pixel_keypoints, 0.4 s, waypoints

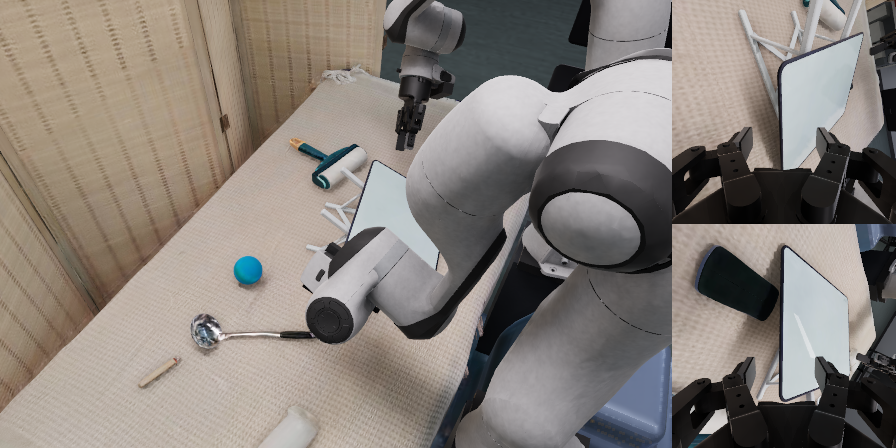R 168 -194 1263, -18 98 6, 20 10 -98, 56. L 63 96 1022, 22 -11 97, 52 -82 -21, 60. Camera 959, 0 -65 -76

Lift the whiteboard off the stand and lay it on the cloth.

R577309503564383502575380502 L523597499545551499522600499
